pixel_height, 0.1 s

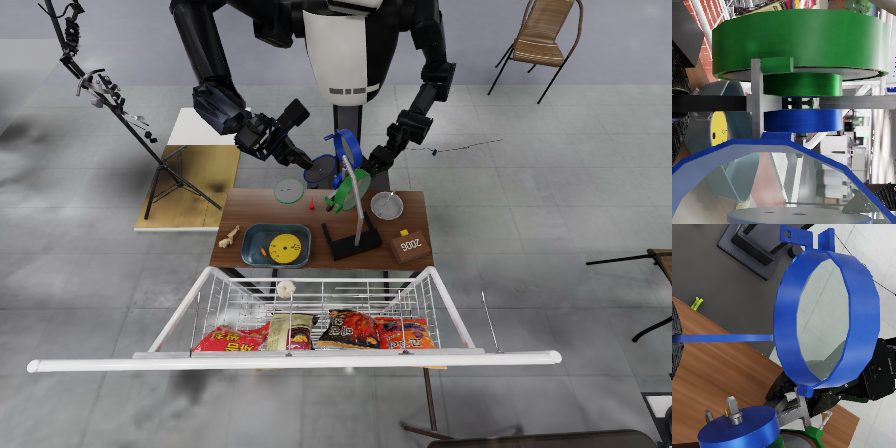R -84 666 562, 47 83 31, 52 3 -85, 5. L 78 785 571, -69 14 -71, -72 0 70, 11. Camera 953, 0 89 46, 100 0 0

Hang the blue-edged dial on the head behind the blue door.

R321169289499475497495 L358183168500500500489
